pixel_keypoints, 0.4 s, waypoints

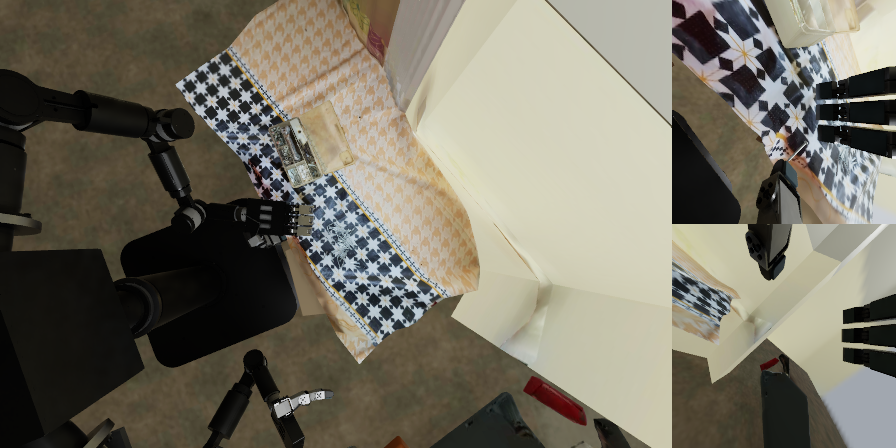R -5 512 983, 86 -32 40, -38 -92 7, 114, tips -112 -40 144, -161 -174 131, -136 -196 131, -109 -214 123. L -141 25 1185, 19 7 98, 84 -53 -13, 59, tips -111 59 135, -121 127 134, -96 146 134, -70 164 128. Camera 1200, 0 -4 -100

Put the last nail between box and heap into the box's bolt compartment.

R458818500508817500489746500t500500500i501501500m501501500r500500500 L444508506466503507448520505i500500500r500500500
